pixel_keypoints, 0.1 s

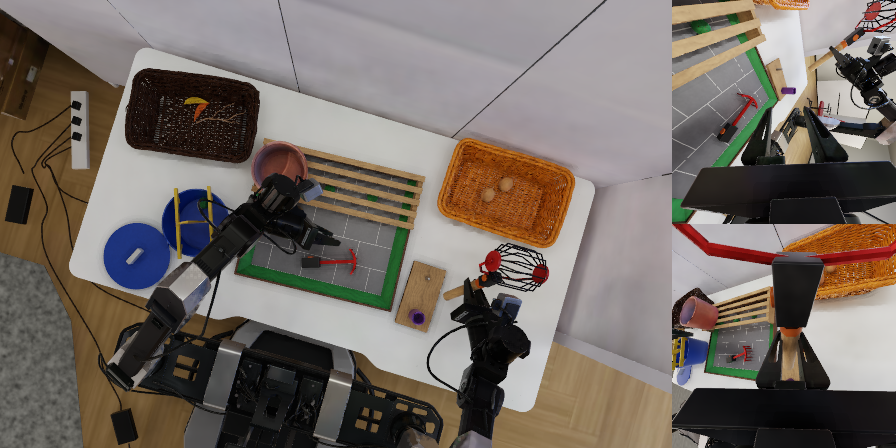R 288 129 1201, -5 -80 59, 90 22 38, 19. L -11 29 1210, 82 26 51, 40 38 -84, 45. Camera 1415, 0 -4 -100

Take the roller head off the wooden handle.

R626657506616571492623574487 L441490490502512472490505483
